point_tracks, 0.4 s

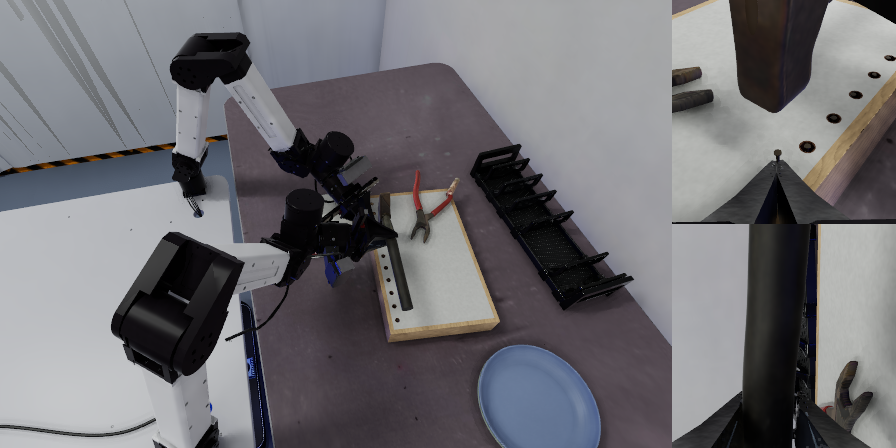R 104 25 693, 97 0 23, -20 52 83, 21. L 82 6 791, 65 75 -8, -71 57 -41, 0. Camera 719, 0 -57 -82
0: (328.8, 237.5, 0.665)
1: (394.0, 231.9, 0.676)
2: (387.0, 242.4, 0.709)
10: (337.6, 185.4, 0.800)
11: (370.4, 229.4, 0.787)
12: (376.7, 224.0, 0.795)

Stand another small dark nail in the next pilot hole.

0: (329.0, 238.5, 0.668)
1: (391.9, 235.8, 0.688)
2: (388.5, 240.9, 0.705)
10: (337.9, 187.7, 0.807)
11: (370.5, 231.3, 0.795)
12: (376.6, 226.0, 0.803)
